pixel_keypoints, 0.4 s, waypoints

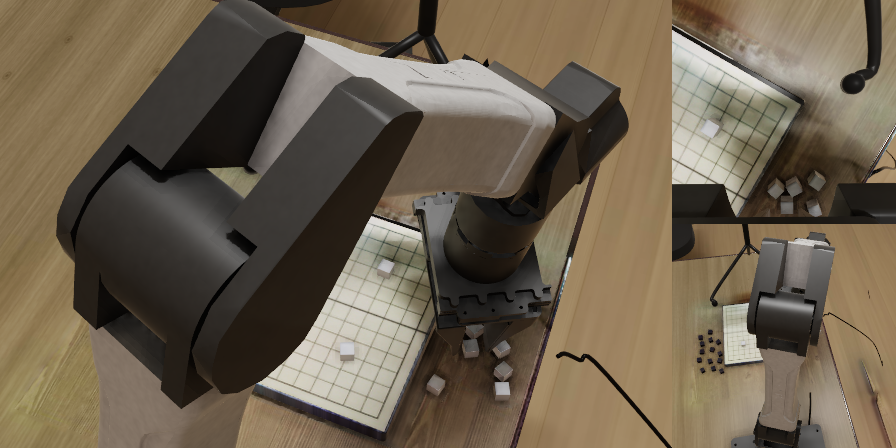R 106 92 774, -5 40 92, 99 -9 9, 24. Camera 697, 0 -60 -80

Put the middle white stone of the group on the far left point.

R663606514608686512657678511
